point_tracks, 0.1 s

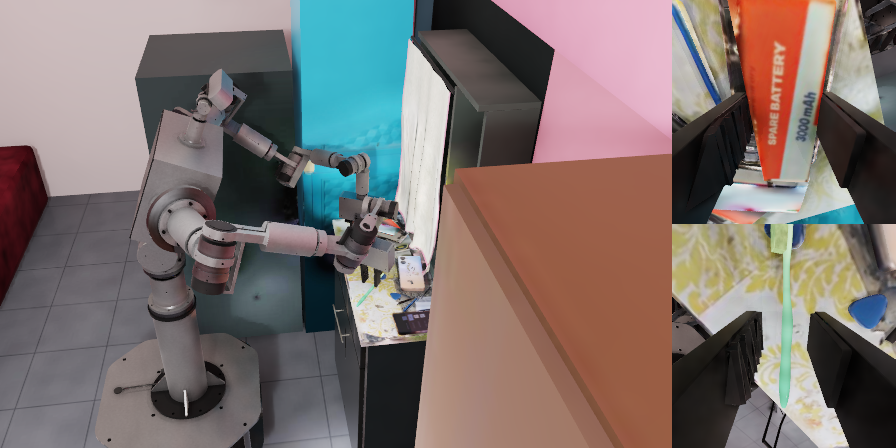R 108 170 1912, 7 75 66, 87 28 -41, 32. L 84 48 2116, 0 83 55, -94 -19 27, 45. Camera 1265, 0 -83 -56
0: (369.7, 251.2, 1.832)
1: (363.7, 276.6, 1.922)
2: (378.7, 282.0, 1.901)
10: (361.6, 208.2, 2.050)
11: (351.6, 236.3, 2.125)
12: (369.7, 240.0, 2.107)

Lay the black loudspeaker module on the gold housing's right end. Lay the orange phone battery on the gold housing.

0: (370.2, 251.9, 1.831)
1: (364.0, 277.4, 1.920)
2: (378.8, 282.6, 1.900)
10: (361.5, 208.2, 2.050)
11: (353.0, 236.6, 2.123)
12: (368.2, 239.7, 2.108)
